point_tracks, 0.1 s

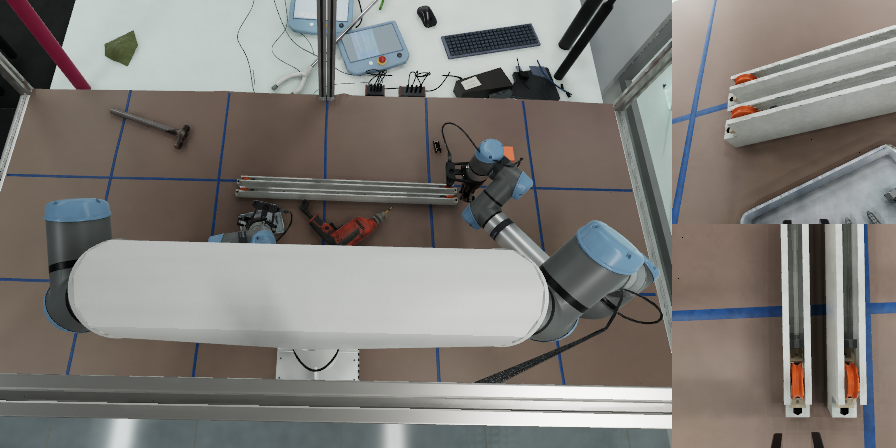R 455 -106 1683, -2 36 93, 3 -93 36, 22. L -286 -16 1664, -24 -25 94, 93 22 29, 22. Camera 1598, 2 -36 -93
0: (472.4, 179.3, 1.571)
1: (463.2, 199.7, 1.675)
2: (462.5, 189.1, 1.691)
10: (258.2, 228.2, 1.552)
11: (261.2, 220.9, 1.670)
12: (249.5, 218.2, 1.658)

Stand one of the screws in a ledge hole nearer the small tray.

0: (472.4, 179.3, 1.571)
1: (463.2, 199.7, 1.675)
2: (462.5, 189.0, 1.690)
10: (263.1, 240.7, 1.549)
11: (267.4, 227.1, 1.662)
12: (255.3, 227.4, 1.654)
